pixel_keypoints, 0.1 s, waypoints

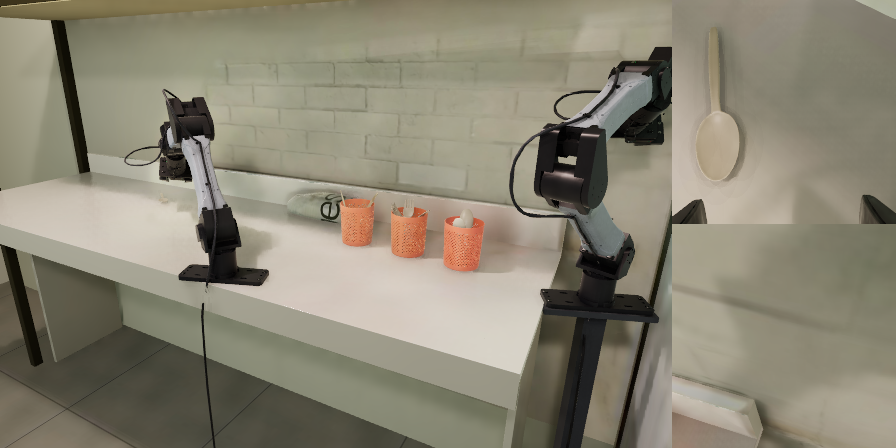R 607 -185 1045, 16 23 96, 98 6 -18, 98. L -536 -153 1600, -28 33 90, 96 4 28, 54. Camera 478, -1 -94 -33

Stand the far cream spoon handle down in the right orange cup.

R798338500743373501805376499 L327423505341441508315445501
